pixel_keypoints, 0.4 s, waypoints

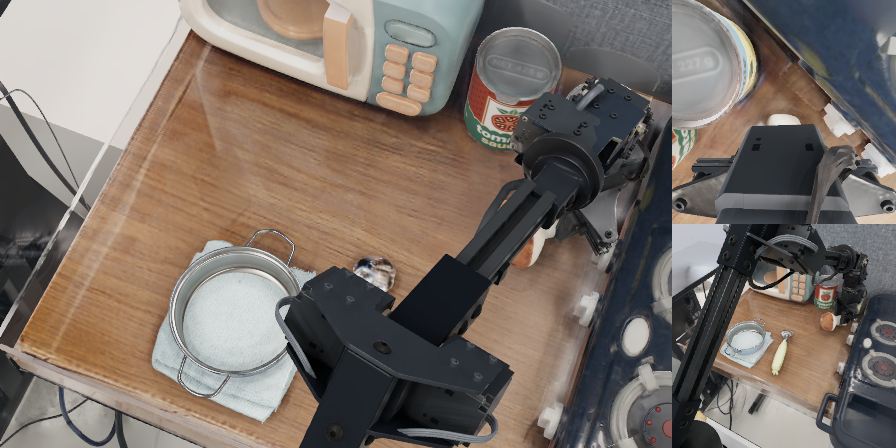R 176 -8 814, 0 41 91, 37 85 -38, 18. Camera 770, 0 -40 -91

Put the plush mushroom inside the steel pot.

R765345471723445472735479480
